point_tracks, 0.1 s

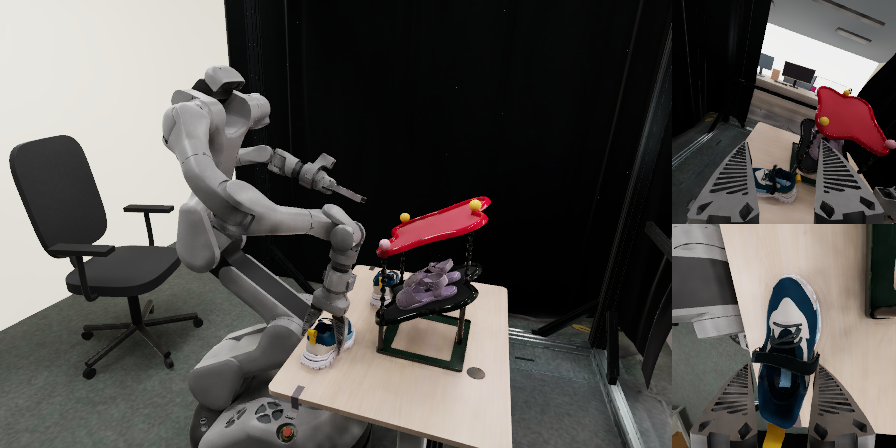R -41 339 1227, -22 92 32, 85 34 -39, 111. L 90 -89 1527, 89 43 -16, -19 2 -98, 118. Camera 786, 0 -94 -34
0: (331.0, 305.6, 1.189)
1: (303.3, 331.4, 1.253)
2: (341.3, 351.6, 1.202)
10: (331.5, 185.4, 1.546)
11: (358.2, 198.7, 1.459)
12: (363.5, 199.9, 1.595)

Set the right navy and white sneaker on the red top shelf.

0: (335.8, 299.6, 1.193)
1: (306.4, 326.3, 1.250)
2: (343.3, 347.5, 1.193)
